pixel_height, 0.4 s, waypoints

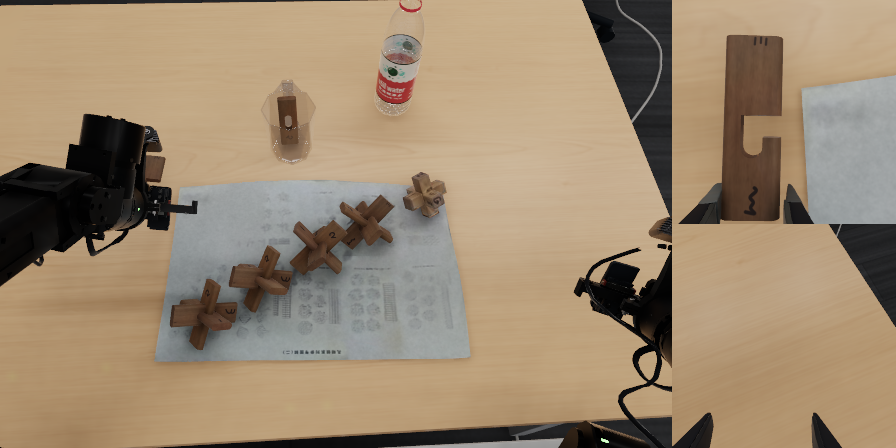R 373 562 224, 23 70 68, 95 0 -32, 45. L -250 640 363, -6 86 51, 100 9 -2, 28. Camera 704, 3 88 47, 100 -3 0

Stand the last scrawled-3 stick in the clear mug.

R637283142500500500501 L167142128505575555472
